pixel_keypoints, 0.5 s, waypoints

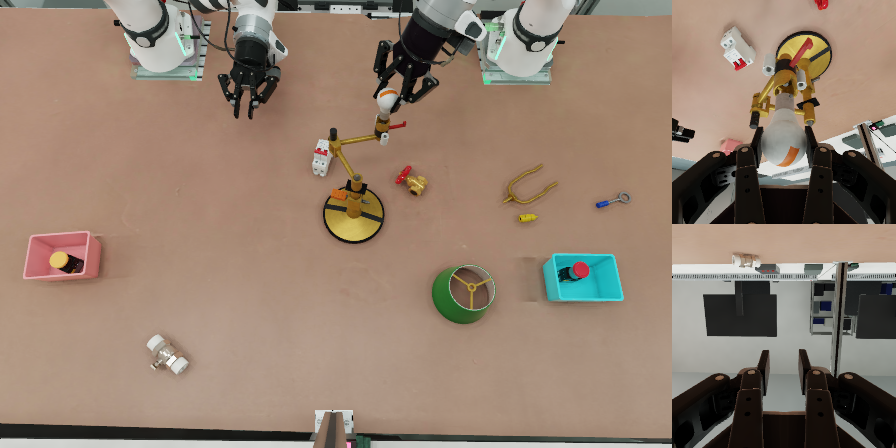R -211 -254 958, -7 97 -23, 100 7 -3, 29. L 102 -248 845, -40 62 67, 67 70 -25, 45. Camera 1027, 0 -34 -94

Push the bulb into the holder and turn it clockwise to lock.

R414265500397333500420335500 L584239504557324510548313499
